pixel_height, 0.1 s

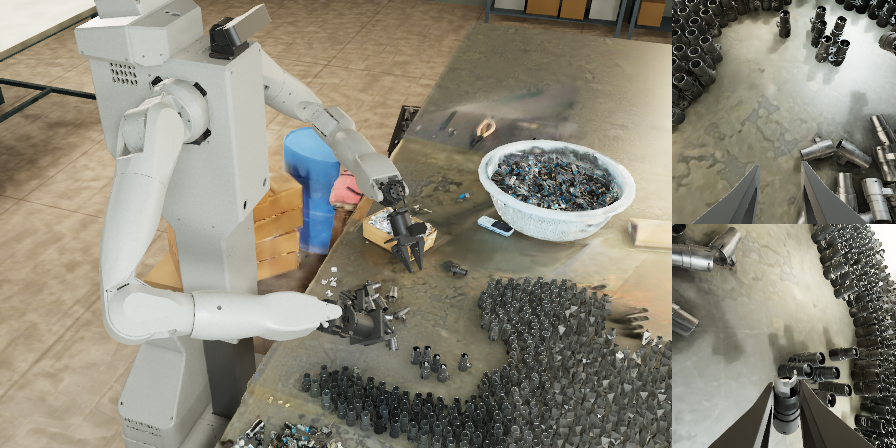R 133 1226 1307, 71 60 36, 70 -61 -36, 19. L 211 1180 1520, 29 71 -64, -92 1 -40, 30. Camera 1310, 0 56 83, 100 0 0

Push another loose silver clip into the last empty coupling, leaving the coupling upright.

R389336079513513496496 L415267130500500500501
